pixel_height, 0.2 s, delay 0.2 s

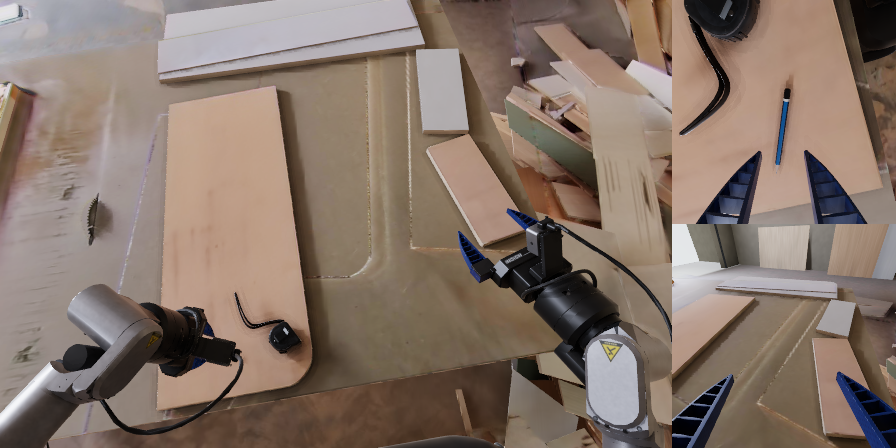R 237 660 326, -41 29 87, 91 1 42, 102. L -318 807 145, 8 99 6, -19 8 -98, 42. Camera 882, -6 89 46, 100 6 0

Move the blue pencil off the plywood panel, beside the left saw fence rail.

L212349043493518510497
